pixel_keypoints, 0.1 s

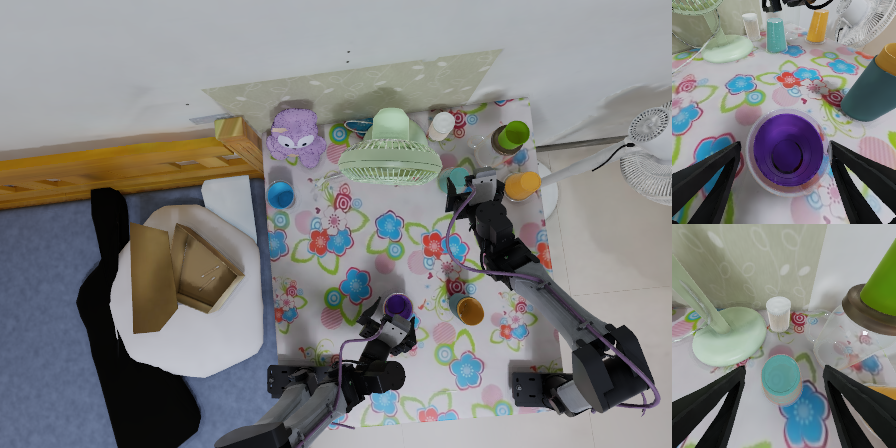R 313 -107 931, -11 -81 58, 98 -18 -6, 77. L 145 218 962, 46 -71 54, 87 49 -9, 89. Camera 1057, -7 -7 -99

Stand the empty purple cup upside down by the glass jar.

R649500478609444480653431479 L541690501580644500542610500
